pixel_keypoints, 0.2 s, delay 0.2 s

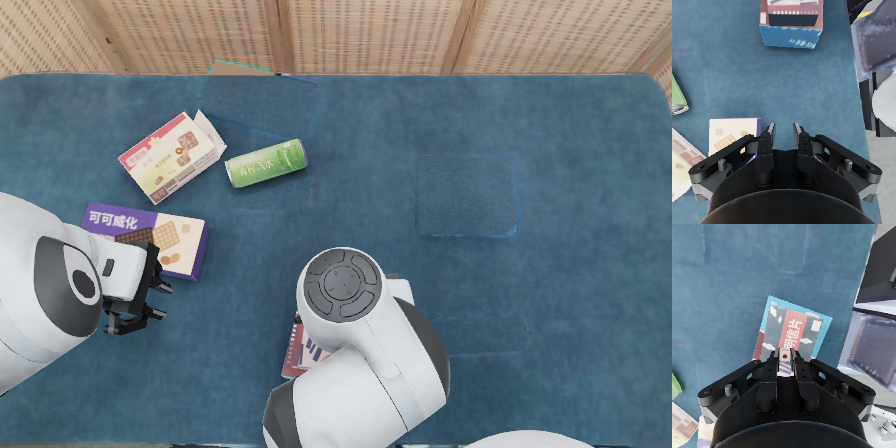R 5 164 738, 0 34 94, 12 93 -34, 16. L -275 118 764, 26 37 89, -15 93 -34, 30. Camera 861, 0 -35 -94

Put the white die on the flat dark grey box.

R503650510502658504504679512 L272582500319639499328588501
